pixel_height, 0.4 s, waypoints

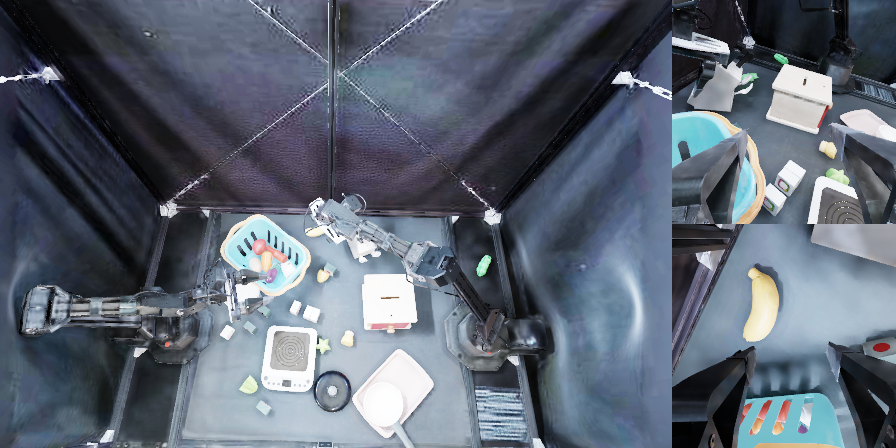R -13 1135 530, -5 98 19, 57 18 -80, 53. L -169 1014 297, 96 14 26, 29 -25 -93, 62. Camera 1243, 2 90 44, 100 -2 0

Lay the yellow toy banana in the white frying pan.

R323224103495526507499 L267288228500500500500
